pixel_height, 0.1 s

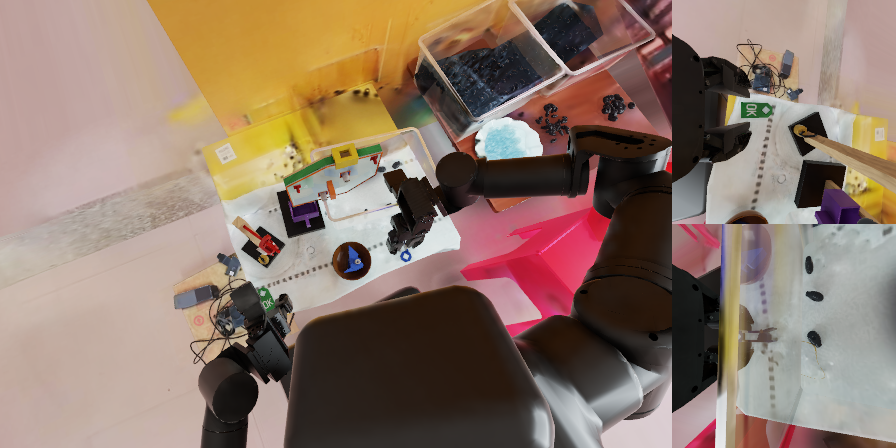R 191 878 179, 6 98 -20, 95 0 30, 21. L -173 873 18, -22 91 36, 86 1 51, 47. Camera 900, 1 96 27, 100 -1 0

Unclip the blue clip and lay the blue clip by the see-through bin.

R403247022500500500479 L268305020500500500501
